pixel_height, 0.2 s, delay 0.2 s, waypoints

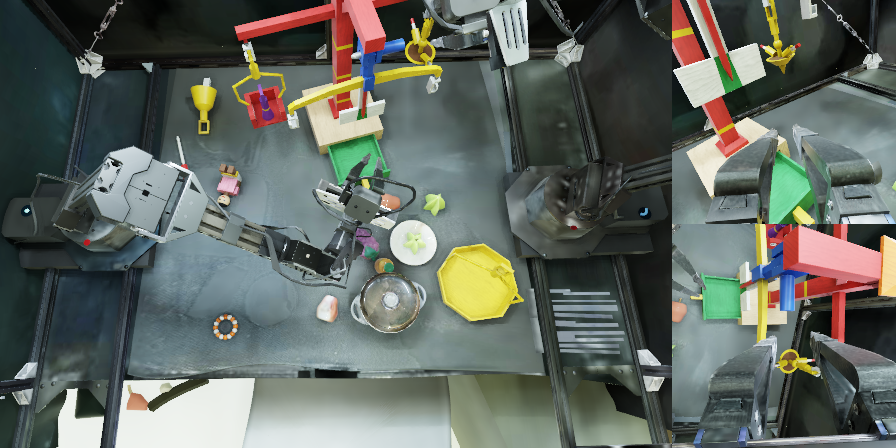R 128 415 396, -57 78 28, -28 -50 82, 27. L 66 670 328, 37 -1 93, 92 17 -36, 11. Camera 828, 0 96 29, 100 0 0

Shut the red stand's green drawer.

R435027413499501499501 L365180107479517504499
